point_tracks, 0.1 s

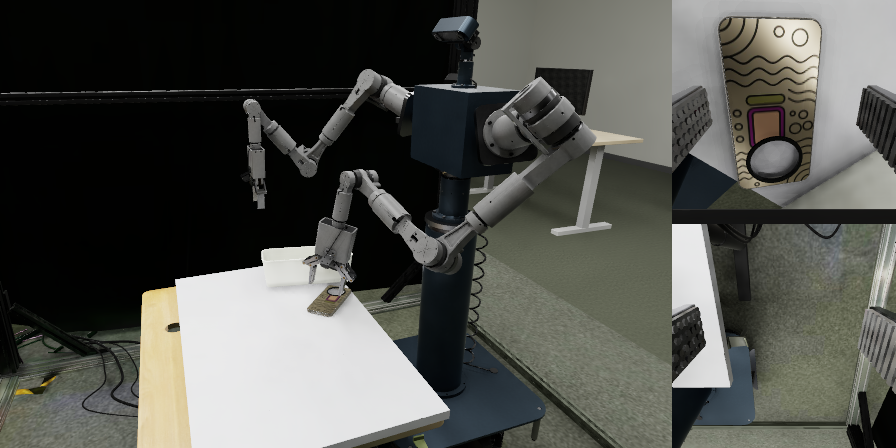R -268 -68 1642, 0 94 34, -33 -32 89, 81. L -29 179 1327, -18 89 41, -91 -31 28, 81. Camera 684, 0 -94 -34
0: (256.8, 170.4, 1.601)
1: (261.4, 208.7, 1.598)
2: (256.1, 200.3, 1.687)
10: (333.2, 250.7, 1.278)
11: (309.6, 281.8, 1.341)
12: (342.0, 294.4, 1.313)

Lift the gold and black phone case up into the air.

0: (256.8, 170.5, 1.602)
1: (261.4, 208.7, 1.598)
2: (256.1, 200.4, 1.687)
10: (333.9, 258.2, 1.288)
11: (310.6, 288.8, 1.352)
12: (342.8, 301.4, 1.323)
